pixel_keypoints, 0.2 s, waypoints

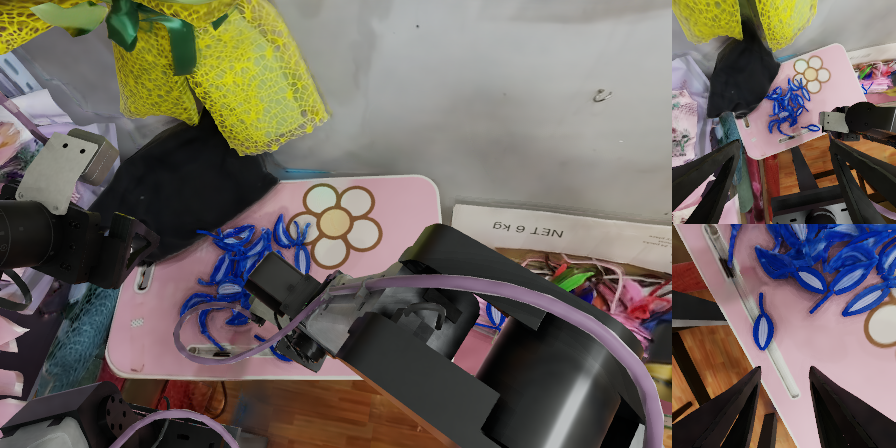R -45 167 681, -18 31 93, 44 -82 36, 48. L -240 6 475, 27 -3 96, 92 29 -26, 89. Camera 1030, -10 -44 -89

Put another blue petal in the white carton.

R449669528437712524460648524 L167517500322531499239486501
